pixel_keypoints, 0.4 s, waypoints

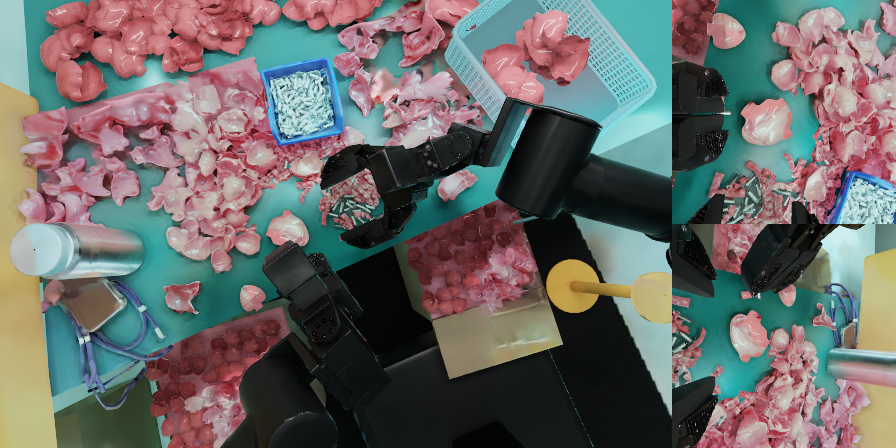R -10 -17 694, -74 34 58, -37 -93 8, 77. L -52 73 692, -28 -30 91, 80 -59 5, 3. Camera 752, 0 -8 -100

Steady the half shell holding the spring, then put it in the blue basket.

R517462527472541525452465524 L442577468450541485440549486
